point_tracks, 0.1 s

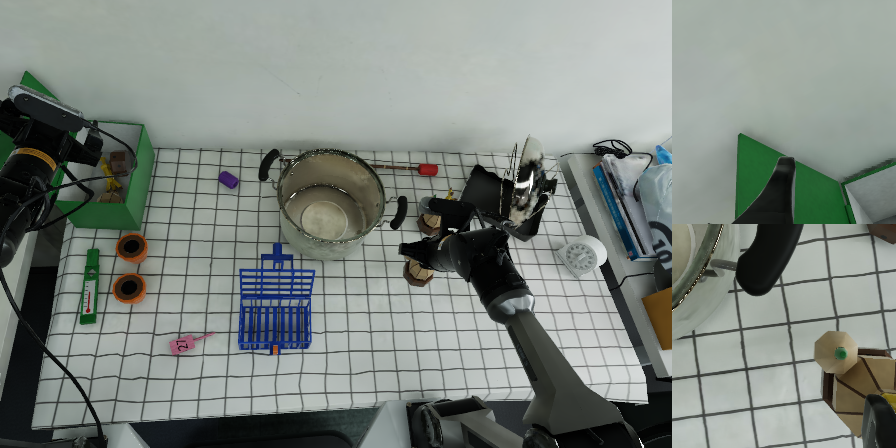R 174 57 792, -9 10 99, 99 14 8, 15. L -444 -178 693, -15 -69 71, 77 36 52, 84. Camera 864, 16 -45 -88
0: (452.9, 252.9, 0.673)
1: (420.5, 253.6, 0.790)
2: (438.5, 256.0, 0.793)
10: (37.7, 157.3, 0.608)
11: (96.8, 129.7, 0.720)
12: (26.0, 98.0, 0.665)

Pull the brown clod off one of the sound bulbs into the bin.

0: (462.7, 257.2, 0.655)
1: (435.1, 248.2, 0.775)
2: (445.8, 250.2, 0.776)
10: (40.6, 157.2, 0.598)
11: (106.5, 127.0, 0.705)
12: (38.0, 85.8, 0.646)
